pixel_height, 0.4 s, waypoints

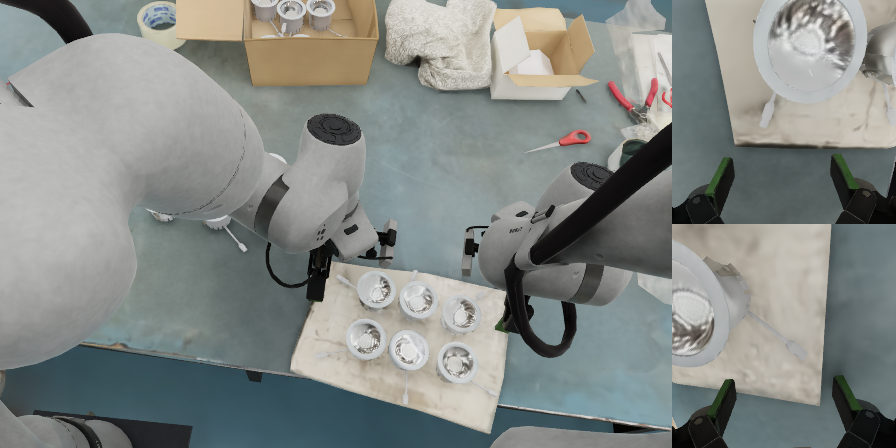R 358 875 291, -4 98 -19, 20 19 96, 85. L 34 854 330, -1 98 -19, -14 -19 -97, 86. Camera 888, 7 89 45, 100 -7 0

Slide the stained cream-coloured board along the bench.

R501306014500500500501 L328276014500503503500
